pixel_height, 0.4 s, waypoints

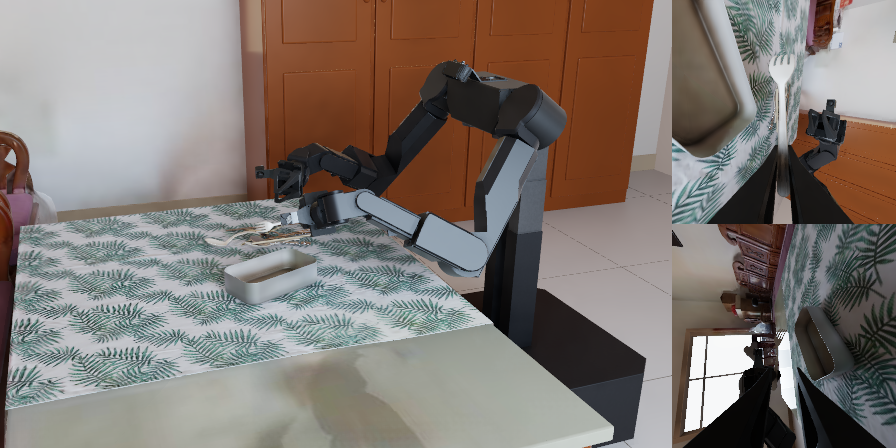R -149 601 1862, -33 26 -91, 1 96 27, 27. L -81 617 1725, -50 42 75, -20 -91 37, 11. Camera 782, 0 34 94, 100 0 0

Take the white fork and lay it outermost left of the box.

R267199152546481520501 L312249132447496494489
